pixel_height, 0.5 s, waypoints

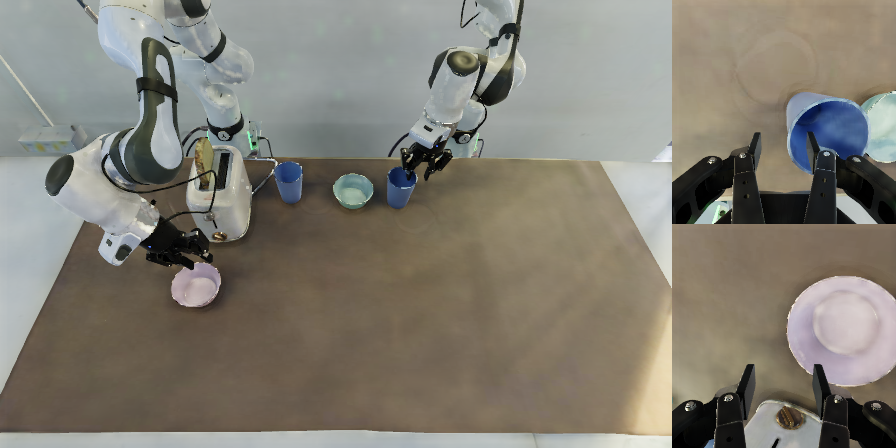R -307 767 435, 40 91 6, -90 40 -15, 49. L 235 784 720, -10 99 -2, -99 -10 -7, 48. Camera 891, 1 82 58, 100 -1 0

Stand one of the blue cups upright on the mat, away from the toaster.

R233242142500495504499 L414180096501499502501
